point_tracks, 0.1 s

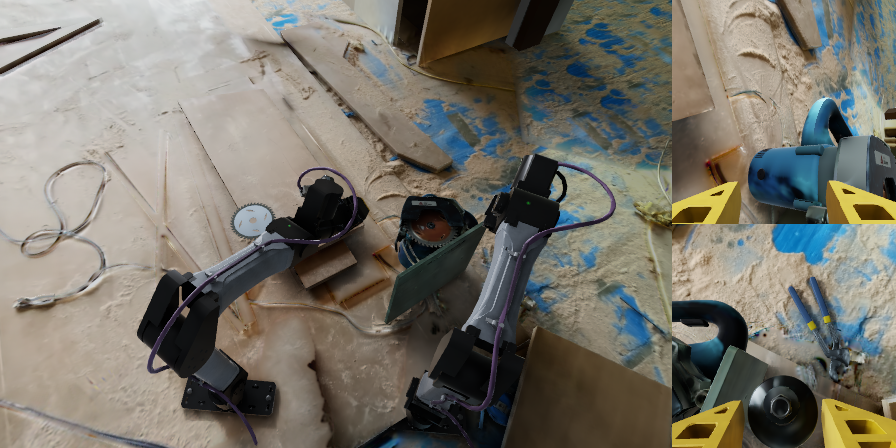R 358 2 833, 31 9 95, 83 46 -32, 35. L 42 -26 927, 52 -22 82, 67 -49 -56, 38. Camera 956, 1 -56 -83
0: (514.8, 219.1, 0.719)
1: (495.9, 218.8, 0.841)
2: (521.6, 231.1, 0.824)
10: (325.9, 224.6, 0.828)
11: (363.1, 206.4, 0.910)
12: (345.6, 219.2, 0.943)

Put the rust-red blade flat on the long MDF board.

0: (515.3, 219.1, 0.718)
1: (497.3, 220.0, 0.839)
2: (520.8, 231.4, 0.823)
10: (330.2, 230.9, 0.810)
11: (372.2, 213.4, 0.883)
12: (358.5, 227.6, 0.915)
